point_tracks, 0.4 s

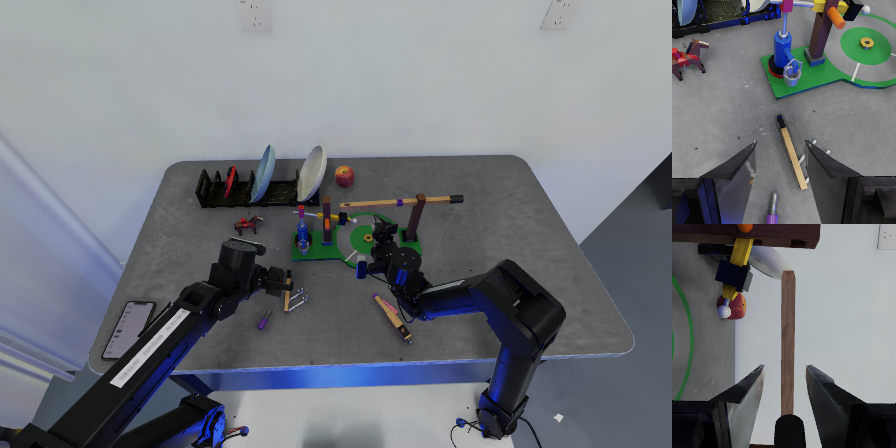R 104 -2 861, -25 -74 62, -2 -64 -77, 33. L -159 110 768, 19 -7 98, 96 21 -18, 37. Camera 832, 1 -63 -78
0: (392.5, 260.2, 0.786)
1: (375.2, 229.4, 0.881)
2: (376.7, 216.4, 0.840)
10: (243.8, 284.3, 0.651)
11: (279.2, 274.2, 0.763)
12: (256.6, 268.6, 0.773)

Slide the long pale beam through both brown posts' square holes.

0: (389.5, 255.9, 0.795)
1: (372.5, 225.6, 0.890)
2: (373.5, 212.8, 0.849)
10: (243.8, 284.2, 0.651)
11: (279.4, 274.2, 0.764)
12: (256.5, 268.5, 0.774)
